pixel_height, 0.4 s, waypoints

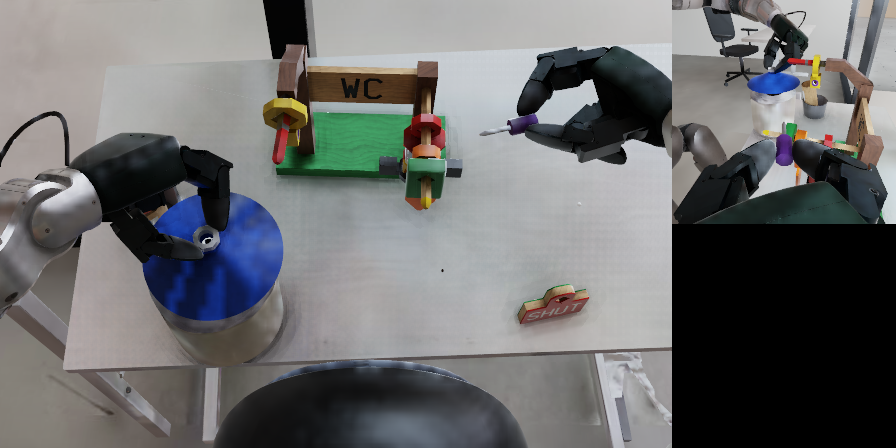R 153 564 386, -94 25 -22, -23 1 97, 12, tips -13 77 129, -13 98 127, -50 44 61. L -134 592 293, 57 72 -40, 57 0 82, 21, tips 26 72 121, 30 100 126, 53 42 46. Camera 766, -3 89 46, 100 3 0

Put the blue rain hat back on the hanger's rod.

R529125202500500500488t500500500i500500500m500500500 L207245157499500500479i500500500
